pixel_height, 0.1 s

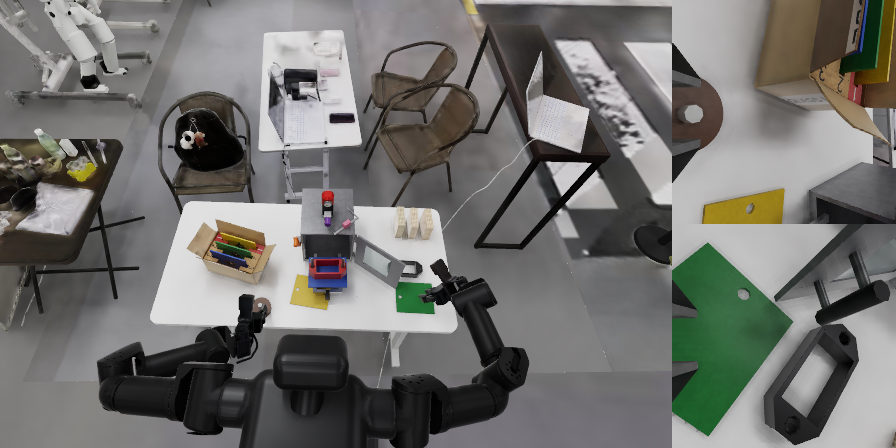R 379 1325 555, -43 86 28, 76 18 63, 33. L -263 1304 489, 5 65 76, 100 0 -6, 40. Camera 1380, 2 83 56, 100 -2 0

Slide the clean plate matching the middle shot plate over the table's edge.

R427296050499498500499 L258308075500500500500
